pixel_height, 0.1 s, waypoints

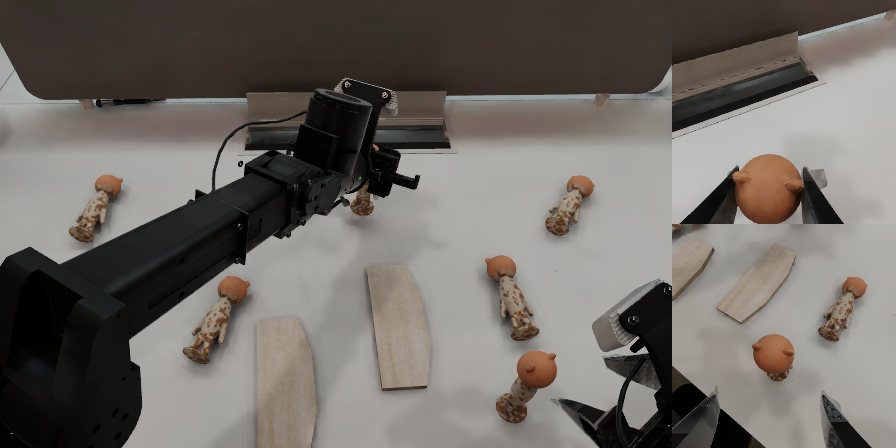R 239 454 200, -42 71 57, 80 -1 59, 66. L 44 471 537, 34 52 78, 91 2 -41, 37. Camera 603, 0 75 66, 100 0 0

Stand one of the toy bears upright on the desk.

R597387149499500500499 L368152129499494499463
